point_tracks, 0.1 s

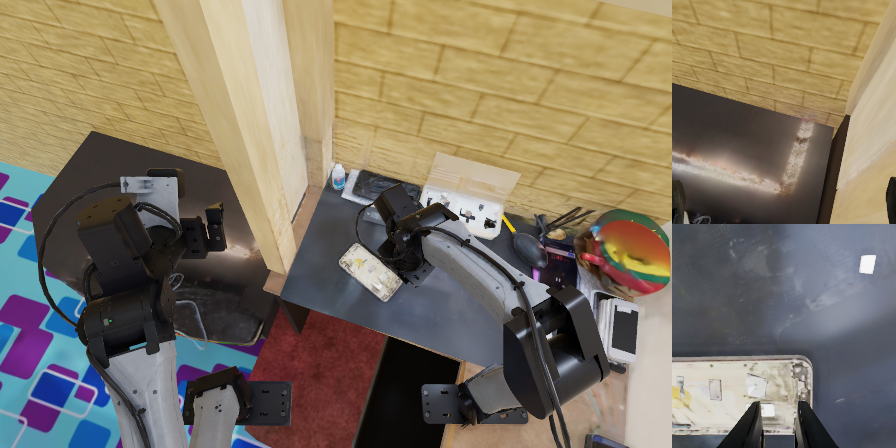R 133 93 844, -2 36 93, 73 65 -23, 18. L -234 -23 637, 1 -53 85, 100 0 -2, 98. Camera 868, -1 -42 -91
0: (410.8, 251.7, 0.732)
1: (392.8, 262.7, 0.848)
2: (406.6, 274.9, 0.840)
10: (157.3, 254.4, 0.535)
11: (224.3, 209.1, 0.636)
12: (149.8, 209.5, 0.639)

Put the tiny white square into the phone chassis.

0: (430.8, 243.7, 0.728)
1: (409.7, 254.7, 0.845)
2: (423.5, 266.3, 0.837)
10: (157.3, 254.5, 0.535)
11: (224.3, 209.1, 0.636)
12: (149.7, 209.5, 0.638)
